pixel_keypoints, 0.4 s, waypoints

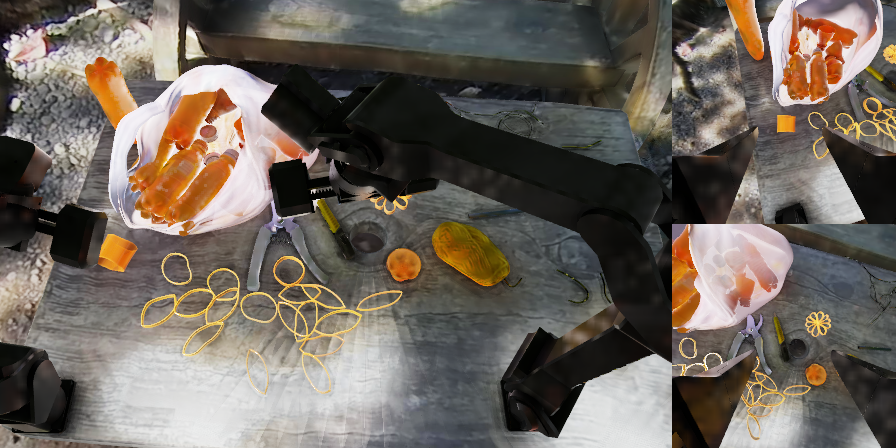R 17 -46 676, -5 7 100, 98 -18 6, 86. L -330 -5 647, 16 -1 99, 96 25 -15, 73. Camera 718, 0 -50 -87

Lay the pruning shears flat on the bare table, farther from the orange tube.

R453495605418529584493505587 L152495500262508501200481499
